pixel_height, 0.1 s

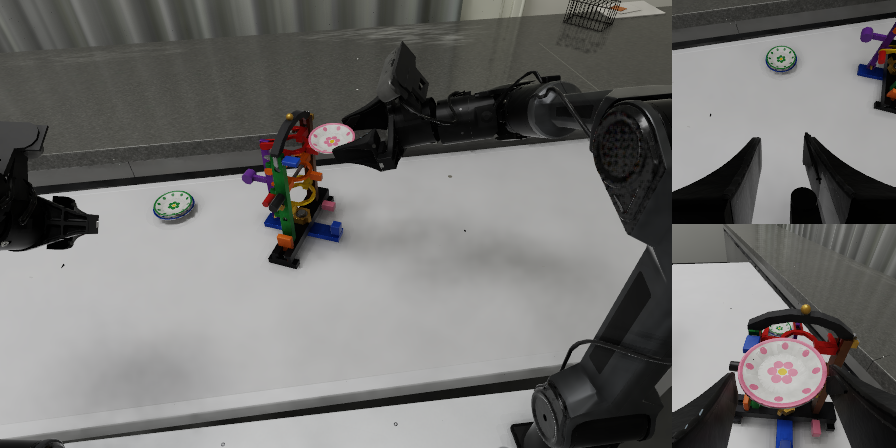R 2 354 538, -90 35 25, 23 -10 97, 61. L -331 356 383, -2 71 70, 100 6 -4, 32. Camera 582, -3 70 72, 100 4 0

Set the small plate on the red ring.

R341139213491507505493 L065222226500500500501
